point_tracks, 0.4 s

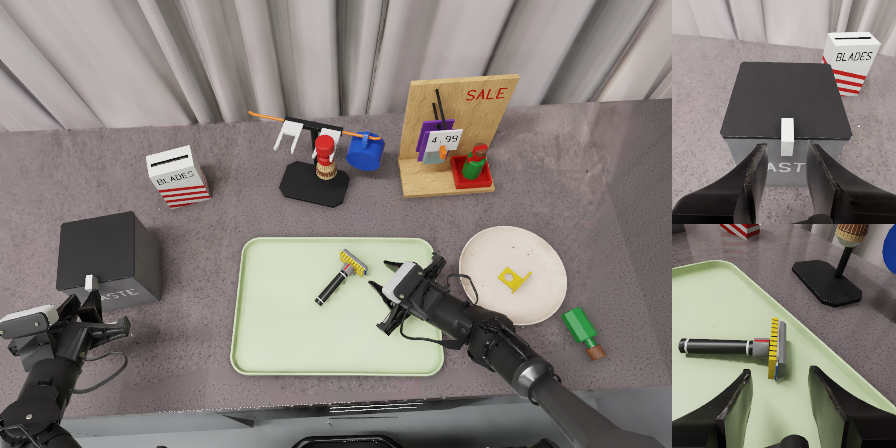R 83 92 827, -63 -33 70, 63 -74 22, 38. L -387 123 723, -16 -55 82, 98 -18 7, 27. Camera 848, -2 -46 -89
0: (435.8, 306.4, 0.742)
1: (372.9, 288.5, 0.820)
2: (392.9, 263.3, 0.833)
10: (60.6, 364.8, 0.624)
11: (101.4, 300.3, 0.725)
12: (70.5, 306.1, 0.721)

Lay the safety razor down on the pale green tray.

0: (434.5, 309.6, 0.752)
1: (373.0, 292.6, 0.832)
2: (393.8, 268.1, 0.847)
10: (60.6, 364.8, 0.624)
11: (101.6, 300.3, 0.725)
12: (70.3, 306.2, 0.721)
